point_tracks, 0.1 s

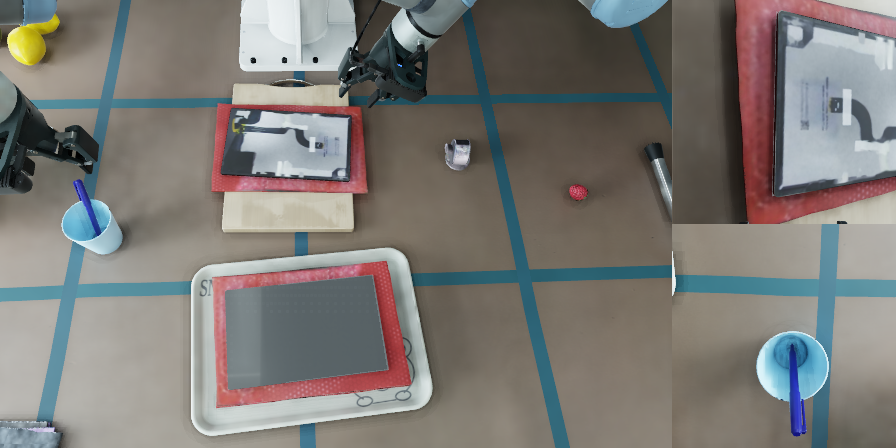R -405 -81 699, -6 31 95, -100 3 -7, 80. L 40 -246 916, -47 35 81, -88 -22 -42, 61. Camera 799, 5 -41 -91
0: (13.1, 128.3, 0.584)
1: (96.3, 168.1, 0.702)
2: (25.8, 169.5, 0.695)
10: (391.6, 57.6, 0.819)
11: (338.1, 89.9, 0.899)
12: (374.1, 103.8, 0.933)

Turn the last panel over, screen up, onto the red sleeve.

0: (8.3, 124.8, 0.576)
1: (93.4, 165.8, 0.693)
2: (22.3, 167.3, 0.686)
10: (391.2, 55.0, 0.821)
11: (338.1, 87.5, 0.902)
12: (373.7, 101.2, 0.935)
